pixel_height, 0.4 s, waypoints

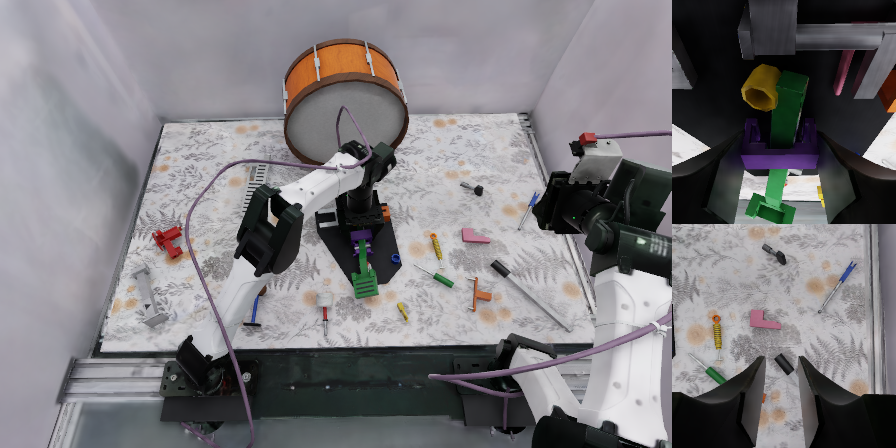R 377 592 383, -1 57 82, 100 0 1, 25. L 44 826 456, 1 100 0, 99 -1 13, 53. Camera 853, -2 86 51, 100 2 0

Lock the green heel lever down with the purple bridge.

R546207261500500500499 L361238024500500500498
